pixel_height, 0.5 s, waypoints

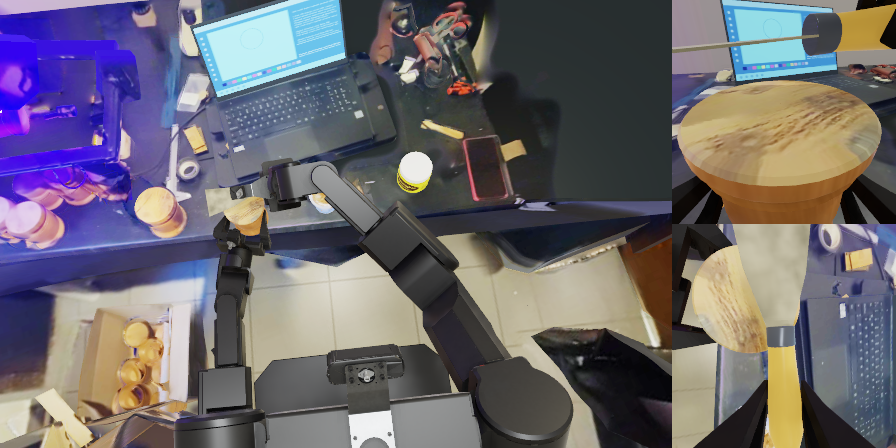R -156 1100 424, -37 88 28, -17 -37 91, 24. L -222 1195 396, 11 4 99, 99 1 -11, 77. Camera 1252, -1 96 30, 100 1 0

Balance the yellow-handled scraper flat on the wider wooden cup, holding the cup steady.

R262197146500499500493 L248214055499501500493
